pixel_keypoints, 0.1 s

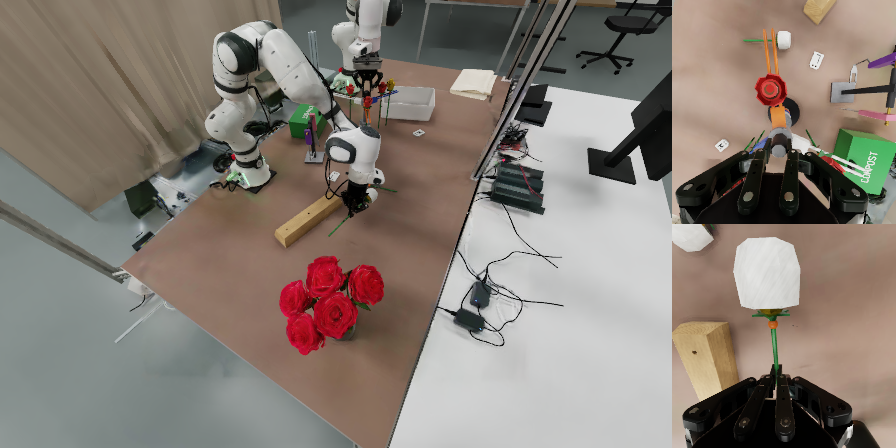R 63 -41 1019, -13 72 68, 73 53 -43, 6. L 143 -611 1156, 4 60 80, -99 -7 10, 27. Camera 882, -5 -60 -80

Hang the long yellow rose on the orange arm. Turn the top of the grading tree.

R520446501514480500516483505 L532265500523307500537307499
